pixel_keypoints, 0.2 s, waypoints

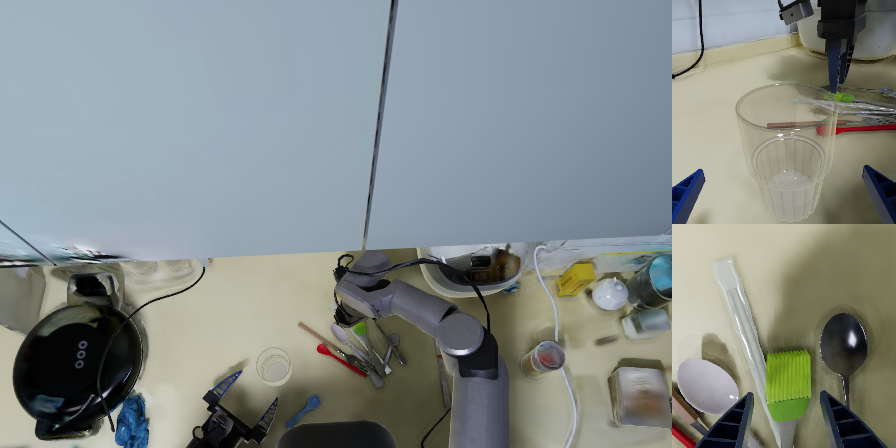R 58 251 1303, 0 46 89, 90 -39 20, 42. L -186 385 1182, 57 -68 47, 82 51 -25, 102. Camera 1315, 0 -46 -89

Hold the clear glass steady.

R525624500513652501532639499 L386814500441770500401724500
